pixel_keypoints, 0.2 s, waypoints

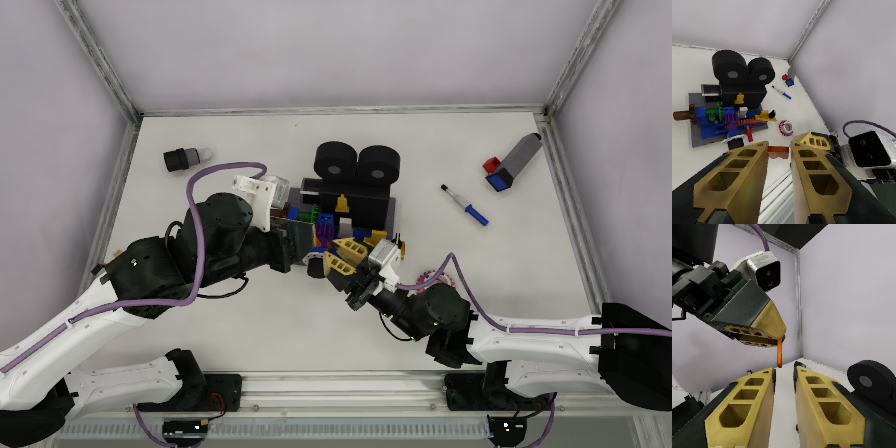R -4 43 729, -77 -63 6, 59 -67 45, 17. L -50 9 711, 68 -24 70, 74 15 -66, 21. Camera 966, -2 -49 -87

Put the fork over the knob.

R566626501498570501513542503 L406541500473510510464507490
